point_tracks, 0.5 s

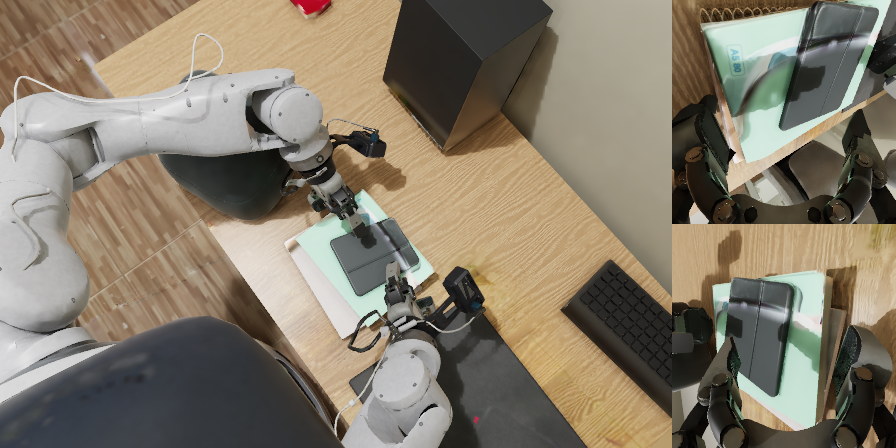R 119 101 916, 7 -54 84, 52 73 43, 85. L 18 -8 943, 37 65 66, 51 45 -73, 99. Camera 974, 0 -27 -96
0: (408.8, 333.2, 0.815)
1: (390.8, 261.3, 0.893)
2: (419.7, 303.7, 0.938)
10: (319.3, 170.3, 0.863)
11: (364.8, 235.1, 0.899)
12: (329.2, 205.1, 0.986)

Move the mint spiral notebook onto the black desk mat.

0: (399.1, 326.1, 0.829)
1: (381.9, 256.1, 0.907)
2: (410.5, 298.0, 0.952)
10: (325.9, 181.6, 0.871)
11: (370.6, 245.8, 0.906)
12: (334.5, 215.0, 0.994)
